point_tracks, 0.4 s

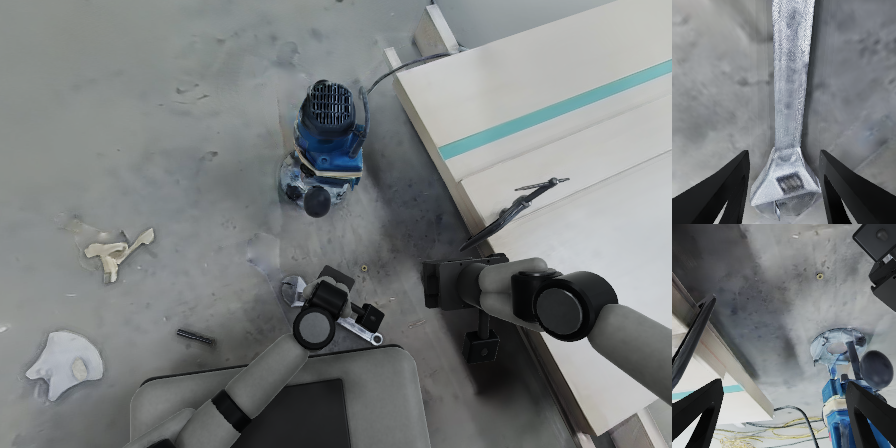R 176 78 711, -16 -3 99, -98 9 -16, 79. L -25 161 932, -13 31 94, -46 83 -33, 44. Camera 978, 13 -30 -94
0: (486.9, 287.6, 0.593)
1: (478.9, 271.1, 0.719)
2: (419.0, 277.7, 0.704)
10: (330.4, 293.1, 0.819)
11: (316.2, 316.8, 0.922)
12: (330.7, 289.2, 0.943)

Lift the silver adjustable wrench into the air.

0: (487.1, 285.9, 0.592)
1: (479.4, 269.7, 0.719)
2: (419.3, 276.5, 0.703)
10: (330.0, 295.0, 0.826)
11: (315.6, 318.7, 0.928)
12: (330.6, 290.7, 0.950)
